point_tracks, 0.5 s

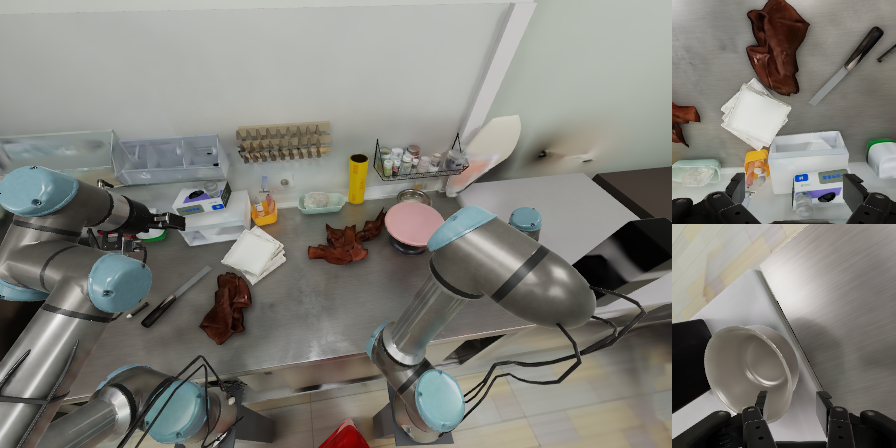R 689 145 955, 47 52 72, -84 2 54, 48. L -446 10 675, -2 19 98, -100 5 -4, 88. Camera 925, 0 -66 -75
0: (522.9, 248.4, 0.869)
1: (532.8, 263.5, 0.937)
2: (510.1, 262.3, 0.974)
10: (132.0, 218.1, 0.557)
11: (145.5, 228.9, 0.673)
12: (187.3, 226.7, 0.677)

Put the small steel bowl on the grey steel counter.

0: (522.4, 253.1, 0.896)
1: (531.9, 267.6, 0.964)
2: (510.0, 266.3, 1.000)
